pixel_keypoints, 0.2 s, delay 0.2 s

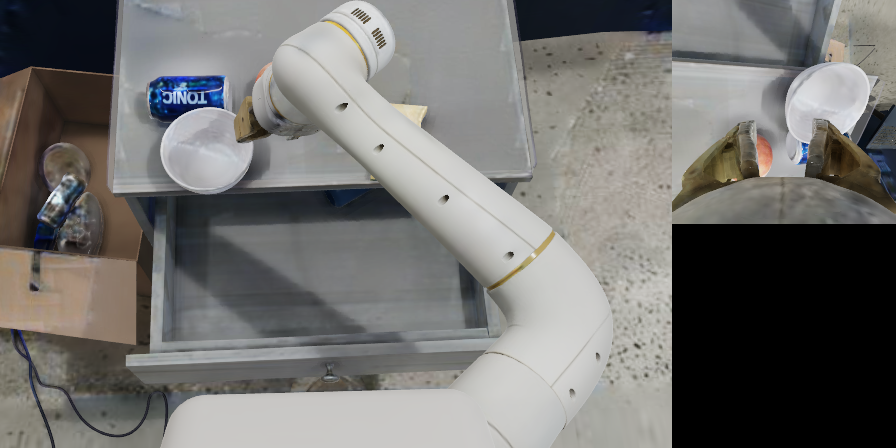R -93 -122 1098, -34 19 92, -93 7 -36, 53. Camera 1083, 0 -38 -93

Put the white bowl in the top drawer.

R445332530445373526396375528
